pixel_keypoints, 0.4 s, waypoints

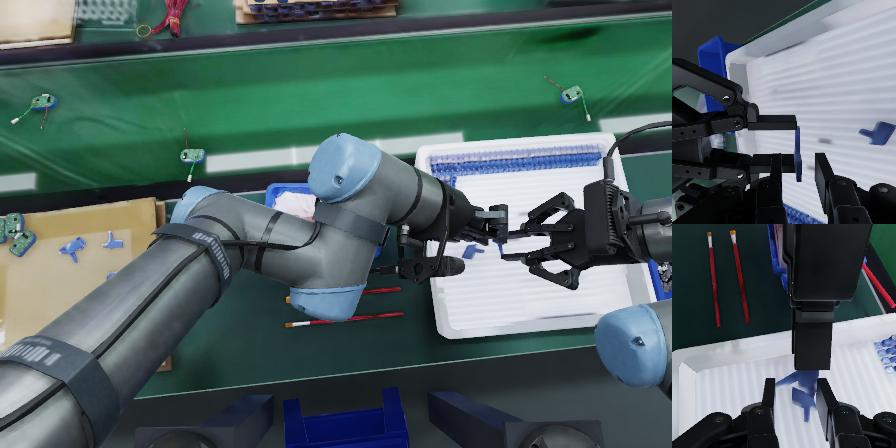R 267 34 622, -65 14 75, 11 -95 28, 29. L 234 19 612, 76 26 60, -64 15 75, 24. Camera 756, 1 -28 -96

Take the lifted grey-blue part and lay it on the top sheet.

R762519500674543506673523493 L607486500649519486661517515
